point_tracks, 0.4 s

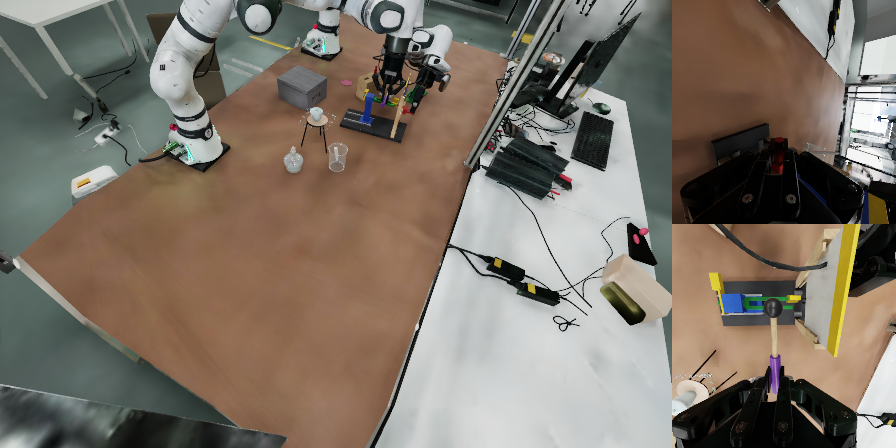R 193 -490 1179, -11 71 69, 94 30 -15, 16. L 334 -492 1296, -36 93 10, -17 4 -98, 16. Camera 876, 7 -58 -81
0: (392.3, 67.2, 1.095)
1: (380.4, 98.8, 1.181)
2: (389.2, 101.0, 1.176)
10: (423.7, 83.6, 1.284)
11: (413.3, 109.2, 1.279)
12: (412.6, 111.9, 1.314)

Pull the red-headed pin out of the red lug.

0: (392.9, 65.0, 1.090)
1: (382.3, 97.1, 1.176)
2: (387.2, 98.5, 1.173)
10: (426.7, 84.0, 1.283)
11: (416.0, 110.2, 1.285)
12: (415.6, 111.7, 1.304)
